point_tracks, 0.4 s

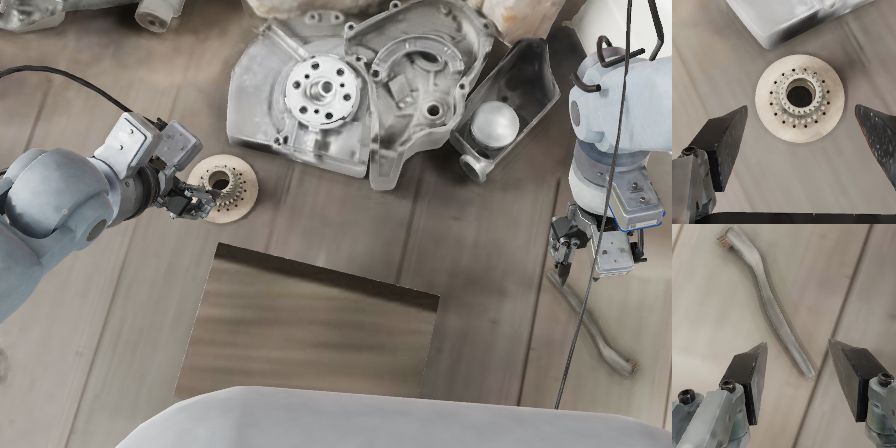R 302 66 1132, 5 62 78, -99 15 -5, 41. L -174 -60 1146, 30 -12 94, 76 62 -16, 70. Camera 1186, 0 -28 -96
0: (595.6, 216.5, 1.038)
1: (603.2, 273.6, 1.134)
2: (555.3, 281.1, 1.130)
10: (150.0, 184.2, 1.032)
11: (223.9, 198.5, 1.138)
12: (171.3, 154.7, 1.153)

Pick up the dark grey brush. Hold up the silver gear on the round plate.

0: (589.2, 221.2, 1.044)
1: (598.4, 274.4, 1.141)
2: (553.6, 286.5, 1.135)
10: (153.7, 183.7, 1.041)
11: (225.7, 200.2, 1.147)
12: (175.1, 156.5, 1.162)
